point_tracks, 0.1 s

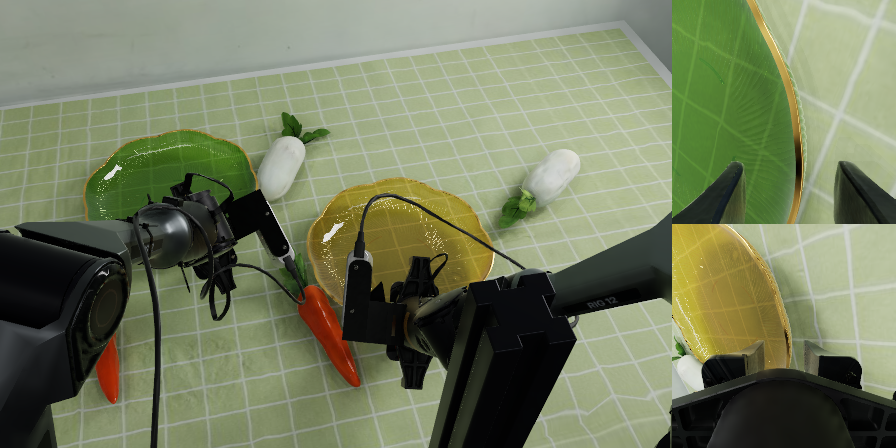R 78 116 837, -14 9 99, -7 99 -10, 37. L -172 24 917, -15 9 98, 44 90 -2, 36. Camera 757, 0 -65 -76
0: (426.3, 325.6, 0.719)
1: (401.6, 296.2, 0.840)
2: (398.6, 343.4, 0.834)
10: (203.1, 234.9, 0.799)
11: (215.6, 260.9, 0.916)
12: (197.1, 222.9, 0.917)

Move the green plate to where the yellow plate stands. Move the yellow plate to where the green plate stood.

0: (422.8, 323.3, 0.731)
1: (398.7, 294.9, 0.852)
2: (395.3, 341.0, 0.846)
10: (201.5, 234.4, 0.809)
11: (214.0, 259.8, 0.927)
12: (195.1, 222.4, 0.928)
